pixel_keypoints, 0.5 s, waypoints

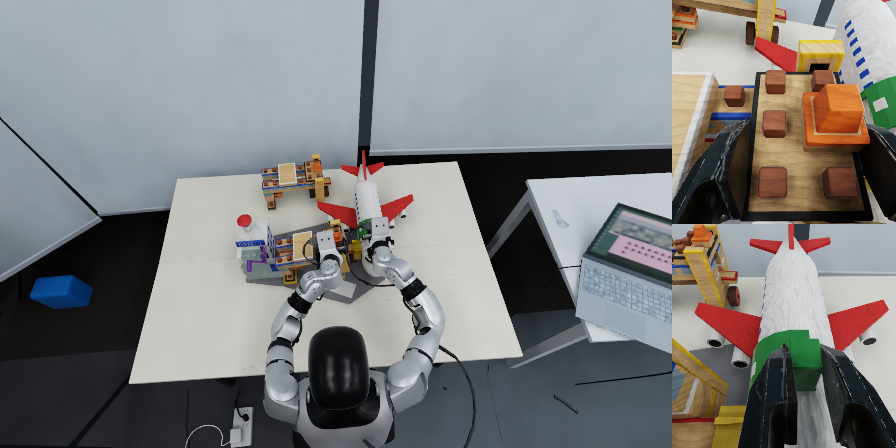R 120 5 1100, -7 -59 80, 100 -8 3, 18. L -11 54 1092, 3 -51 86, 97 -18 -13, 63. Camera 1153, -2 -52 -85

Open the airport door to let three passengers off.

R545539500534502501542502500 L502564515513529518490532511
